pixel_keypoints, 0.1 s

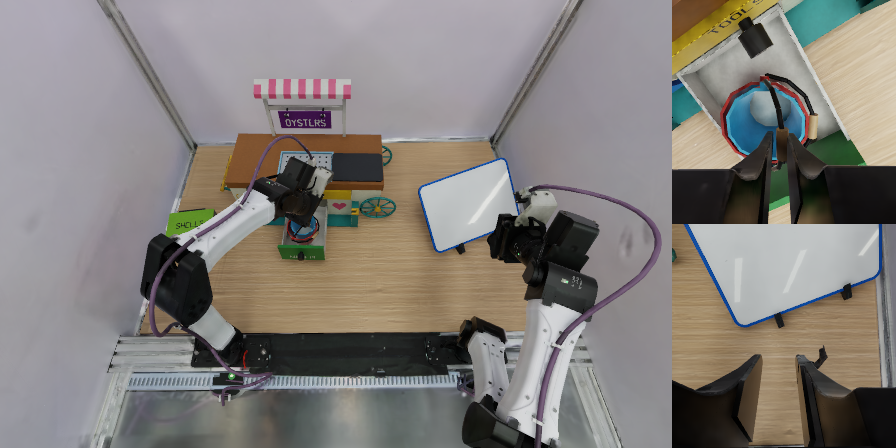R 375 33 701, 2 -42 91, 100 -2 -3, 31. L -81 -15 866, 27 5 96, 84 48 -26, 10. Camera 863, -2 -51 -86

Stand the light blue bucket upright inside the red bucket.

R691564500649522500674521500 L466501494476499504469492494
